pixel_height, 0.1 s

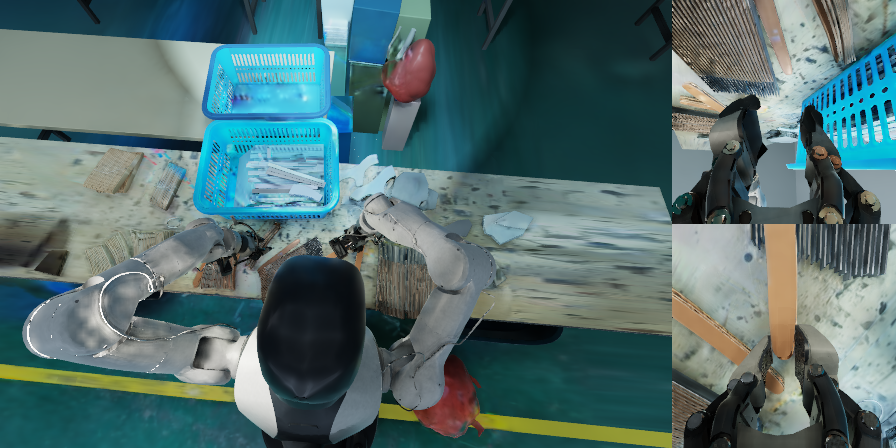R 41 1004 285, -43 87 -24, -53 -3 85, 19. L -242 932 270, 38 91 19, -46 0 89, 33. Camera 1072, 1 94 35, 100 -1 0

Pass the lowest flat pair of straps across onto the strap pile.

R349246063501480501483 L251245151500485500501
